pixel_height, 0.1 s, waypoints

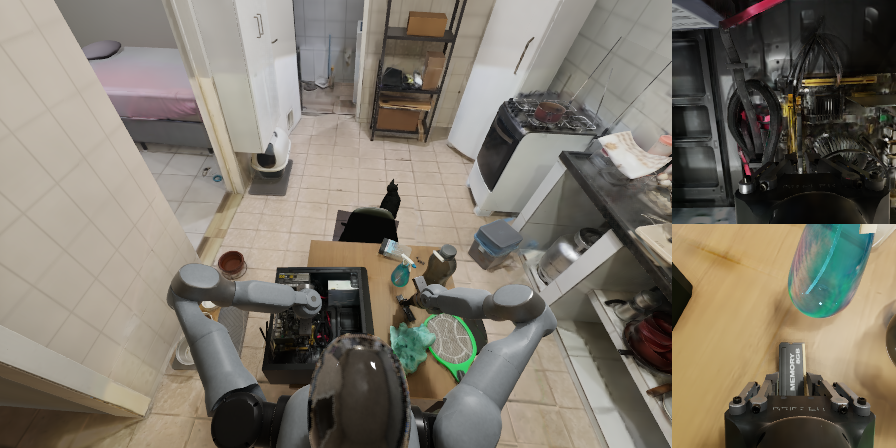R 336 1222 627, -15 91 39, 95 2 33, 33. L -86 1169 496, 0 99 16, -100 1 -2, 11. Camera 1241, 1 74 67, 100 -2 0

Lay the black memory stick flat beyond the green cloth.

R404303015500500500512 L310325072500500499499
